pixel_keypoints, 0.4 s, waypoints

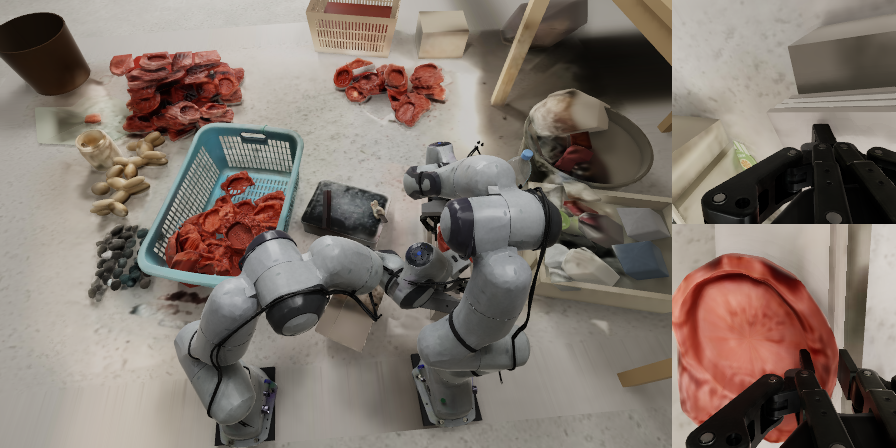R 367 46 1295, 16 85 51, -97 3 25, 24. L 385 210 1165, 53 40 75, -80 -5 60, 0. Camera 1248, -3 -53 -85

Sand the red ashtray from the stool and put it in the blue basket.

R603464530607508530601508525 L608585507614601509624603505
